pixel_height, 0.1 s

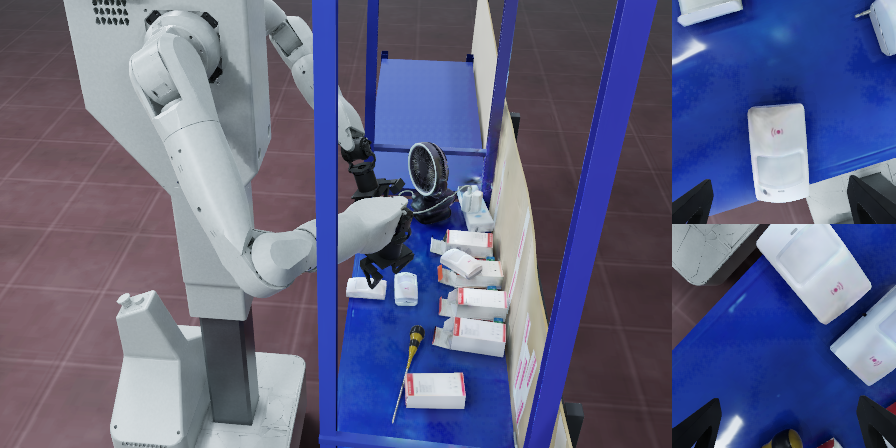R 120 1191 1502, -10 99 13, 76 -1 65, 83. L 117 1193 1787, 30 94 -13, -41 1 -91, 82. Base. Head 0 64. Camera 1314, 0 56 83, 100 0 0

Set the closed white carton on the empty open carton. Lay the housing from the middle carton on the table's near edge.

R388285124505528503507 L385217129498507500508 B500500500
